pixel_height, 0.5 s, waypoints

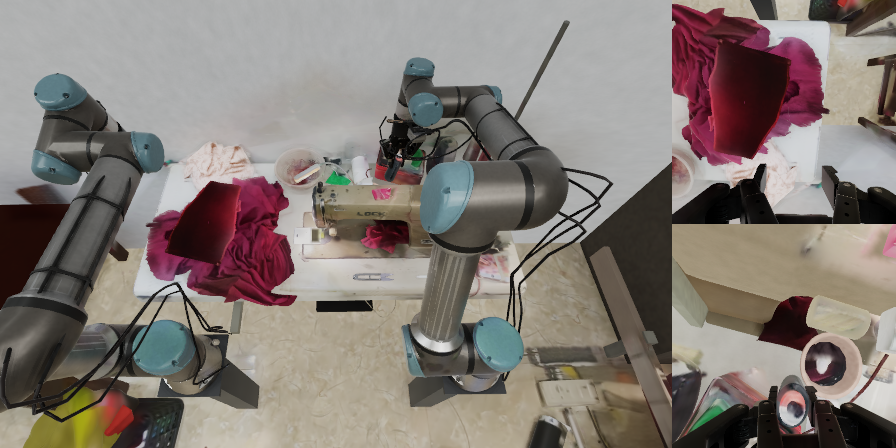R 190 910 775, -8 98 -19, -96 -13 -26, 32. L -513 762 636, 0 97 24, -100 0 -1, 60. Camera 1072, 0 86 52, 100 0 0

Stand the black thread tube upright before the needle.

R391137309500523500468 L141167310500500500501
